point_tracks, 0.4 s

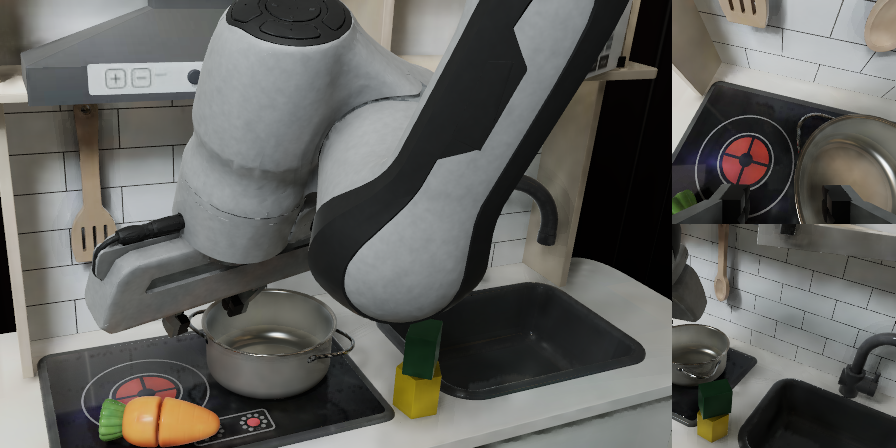R -106 71 628, -29 68 67, 79 -23 57, 41. Camera 460, 6 -92 -38
0: (235.8, 209.6, 0.547)
1: (172.9, 322.1, 0.611)
2: (238.4, 300.6, 0.645)

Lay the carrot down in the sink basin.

0: (196.8, 231.6, 0.507)
1: (141.8, 379.7, 0.554)
2: (207.5, 309.5, 0.617)
